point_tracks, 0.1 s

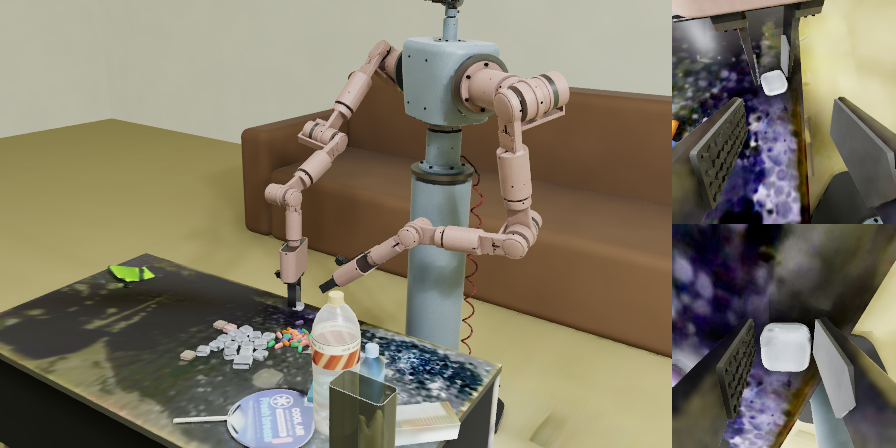R -128 235 2030, -1 95 30, 23 -29 93, 37. L -19 180 1963, -65 44 62, 55 -28 79, 52. Camera 943, 0 -94 -34
0: (294.0, 263.9, 1.995)
1: (291.6, 304.2, 2.004)
2: (297.1, 296.9, 2.057)
10: (356.8, 268.4, 1.889)
11: (336.4, 280.4, 1.991)
12: (322.8, 288.9, 1.934)

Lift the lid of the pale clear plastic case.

0: (294.1, 263.9, 1.995)
1: (292.0, 303.8, 2.007)
2: (296.8, 297.3, 2.054)
10: (356.6, 267.9, 1.890)
11: (336.3, 279.9, 1.993)
12: (322.5, 288.4, 1.936)
